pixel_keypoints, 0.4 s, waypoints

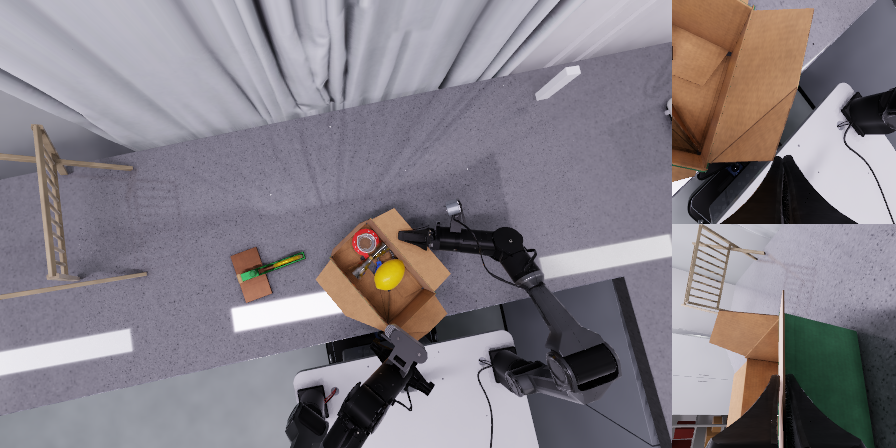R 165 26 753, -96 -8 26, 27 -18 95, 3. L 176 287 706, 57 -11 82, 75 48 -45, 0. Camera 867, 0 -8 -100

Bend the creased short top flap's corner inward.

R619524507566521511567519501 L553696491579665492572656492
